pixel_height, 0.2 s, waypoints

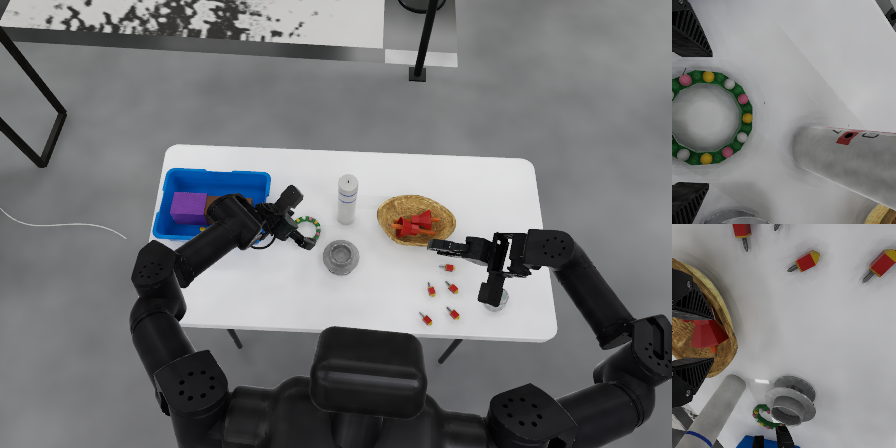R 287 1145 491, -55 74 39, -79 -61 4, 36. L -79 1273 606, 40 87 30, 61 0 -79, 106. Camera 1298, 1 90 44, 100 -1 0

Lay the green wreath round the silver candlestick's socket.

R436248153500500500501 L305229019500500500501
